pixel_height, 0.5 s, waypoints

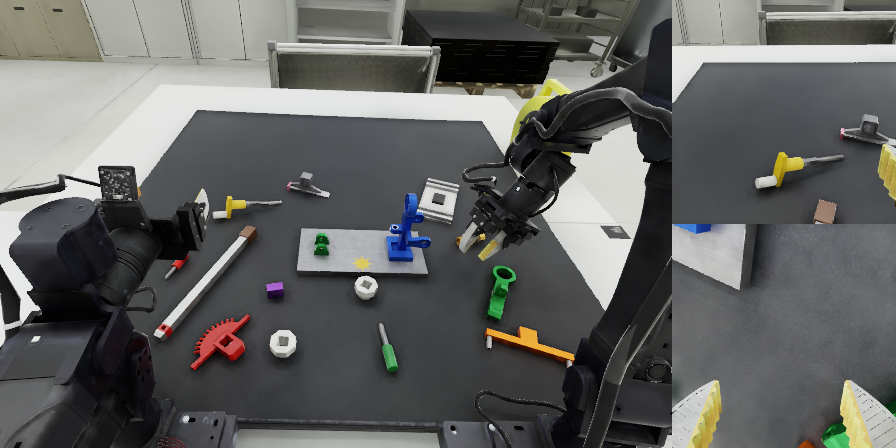R 266 441 451, -47 86 -18, 84 50 18, 49. L -226 308 405, 3 4 100, 100 -1 -3, 88. Camera 522, 2 65 76, 100 -4 0

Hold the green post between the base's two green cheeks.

R504272068472560451499 L168197214
